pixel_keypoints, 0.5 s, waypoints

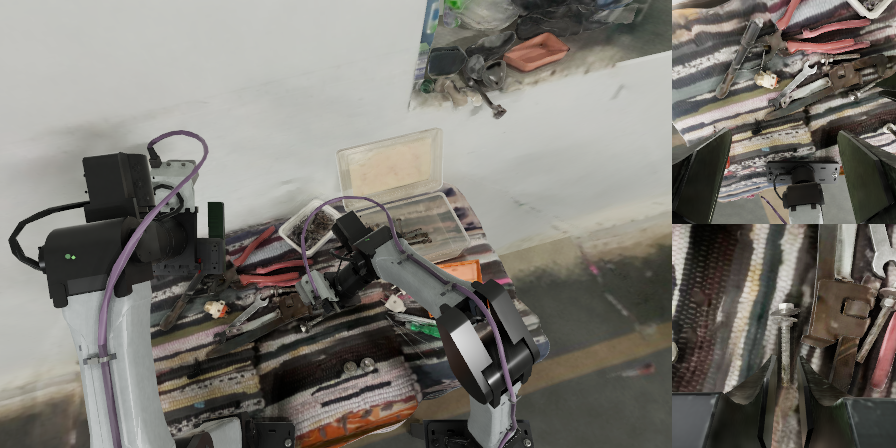R -27 184 823, -67 64 36, -52 -76 39, 17. L -228 51 611, 0 -5 100, 100 2 0, 87. Camera 875, -1 -44 -90

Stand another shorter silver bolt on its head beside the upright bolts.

R525589544492644543485628539 L322566500391549500324547500
